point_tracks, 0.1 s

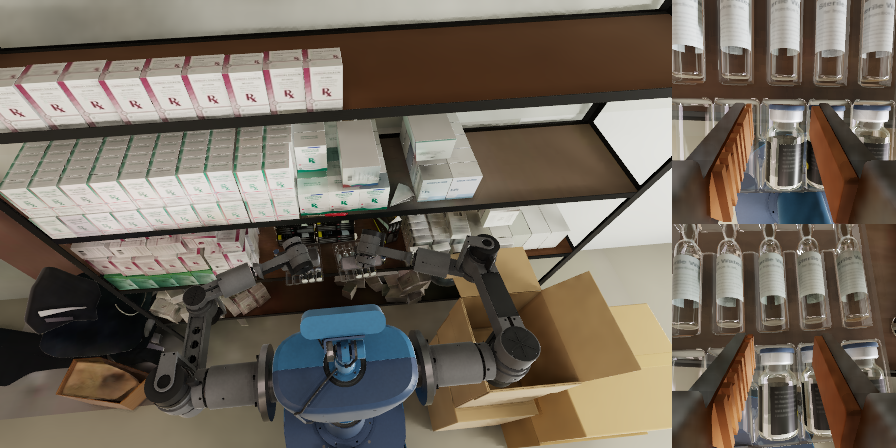R 83 143 1353, -2 12 99, 99 -14 4, 25. L -127 160 1346, 1 35 94, 99 -14 4, 24. Camera 1278, -1 -56 -83
0: (360.8, 261.3, 1.233)
1: (352.1, 262.6, 1.352)
2: (363.8, 260.9, 1.353)
10: (298.7, 258.4, 1.233)
11: (308.0, 265.7, 1.347)
12: (296.4, 267.4, 1.345)

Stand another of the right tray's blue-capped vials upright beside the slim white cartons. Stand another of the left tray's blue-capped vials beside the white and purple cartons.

0: (360.2, 261.8, 1.235)
1: (351.8, 263.3, 1.354)
2: (363.1, 261.6, 1.355)
10: (298.9, 258.4, 1.235)
11: (308.1, 266.0, 1.348)
12: (296.8, 267.6, 1.347)
